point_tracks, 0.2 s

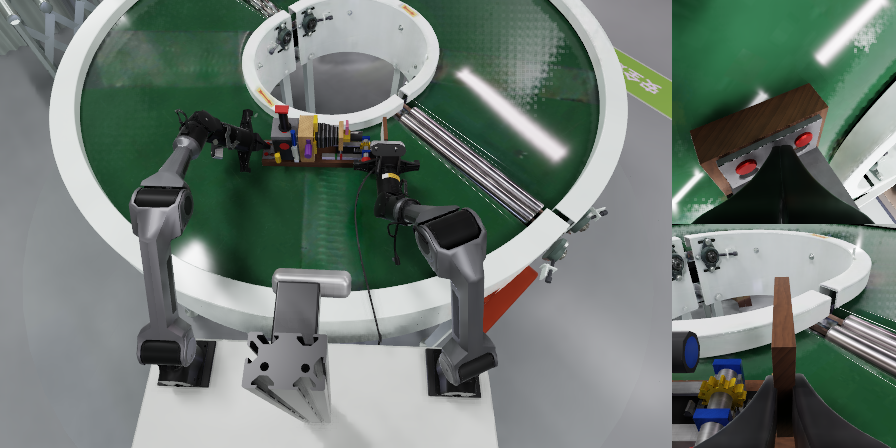R 127 -197 1051, 2 -73 68, 100 1 -1, 10. L -197 -213 1109, 54 4 84, 4 -100 2, 0. Camera 921, 1 -47 -88
0: (388.0, 178.5, 0.969)
1: (379.0, 148.3, 1.051)
2: (390.3, 148.4, 1.050)
10: (231.1, 137.0, 1.008)
11: (264.5, 142.9, 1.109)
12: (264.2, 150.1, 1.109)

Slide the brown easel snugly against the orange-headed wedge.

0: (388.0, 178.5, 0.969)
1: (380.8, 148.4, 1.051)
2: (388.5, 148.4, 1.050)
10: (232.5, 139.3, 1.006)
11: (265.7, 145.3, 1.107)
12: (265.4, 152.6, 1.107)
